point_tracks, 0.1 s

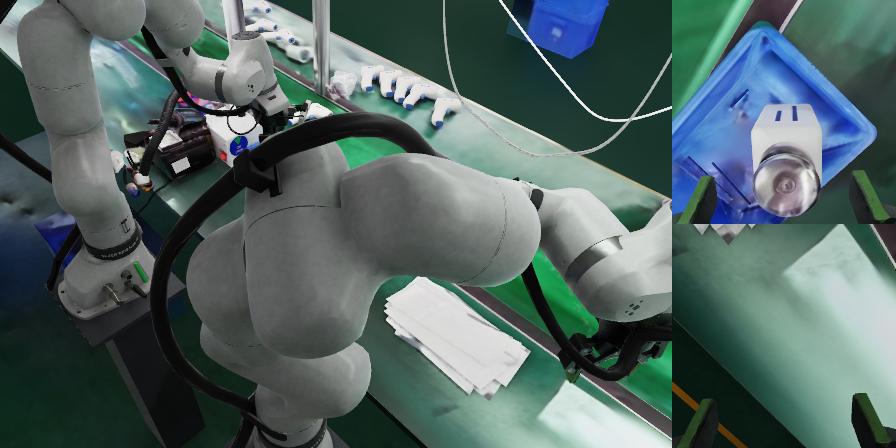R 412 236 870, -2 72 70, 99 -9 11, 86. L -157 -197 1512, 15 70 70, -17 72 -68, 85. Camera 1040, 1 -71 -71
0: (627.0, 329.5, 0.786)
1: (566.1, 377.8, 0.864)
2: (628.8, 370.0, 0.876)
10: (268.4, 115.5, 1.428)
11: (273.9, 164.5, 1.477)
12: (283.2, 140.3, 1.548)

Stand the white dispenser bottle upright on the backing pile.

0: (627.1, 329.7, 0.786)
1: (566.1, 377.8, 0.864)
2: (628.8, 369.9, 0.876)
10: (271.1, 120.8, 1.445)
11: (276.8, 169.2, 1.492)
12: (285.8, 145.2, 1.564)
